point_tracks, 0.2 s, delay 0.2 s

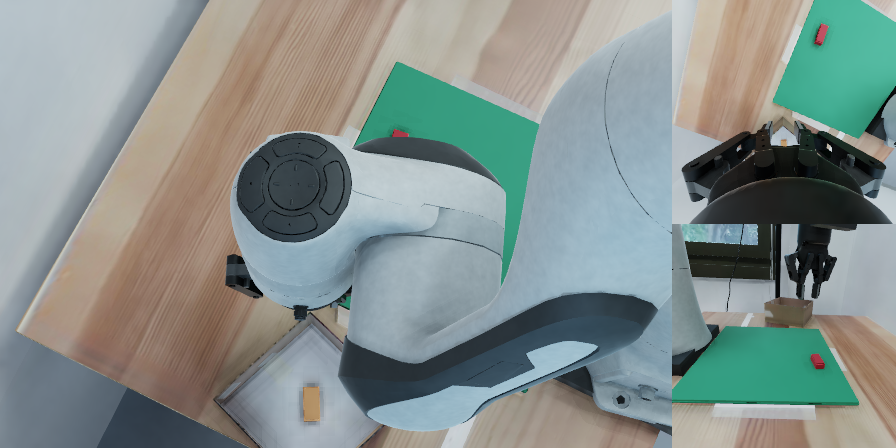R -23 60 989, 1 25 97, 100 4 -2, 35. Camera 1077, 0 -25 -97
0: (305.6, 262.3, 0.872)
1: (279.0, 290.8, 0.989)
2: (341.0, 293.1, 0.988)

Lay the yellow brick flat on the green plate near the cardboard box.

0: (301.2, 350.2, 0.855)
1: (276.6, 370.7, 0.972)
2: (339.4, 369.3, 0.971)
